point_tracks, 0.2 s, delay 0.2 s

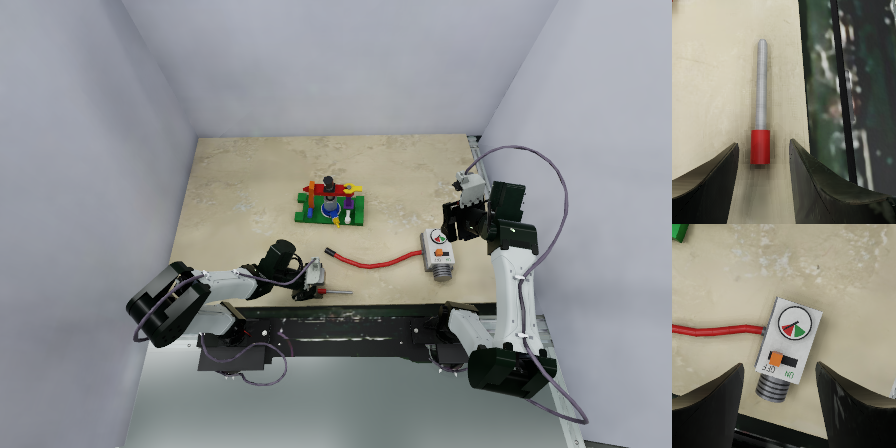R 315 2 850, -23 -23 94, 94 -29 16, 55. L -48 202 959, 86 30 42, -5 86 -50, 39. Camera 966, -1 -48 -88
0: (482.7, 237.0, 0.737)
1: (440.5, 228.9, 0.844)
2: (465.2, 220.8, 0.856)
10: (283.7, 281.6, 0.909)
11: (319.6, 299.9, 0.944)
12: (321.1, 281.1, 0.974)

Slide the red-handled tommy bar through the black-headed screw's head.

0: (482.9, 238.1, 0.738)
1: (440.4, 229.1, 0.845)
2: (464.8, 220.5, 0.856)
10: (285.3, 280.5, 0.913)
11: (320.6, 298.8, 0.950)
12: (322.1, 280.3, 0.980)
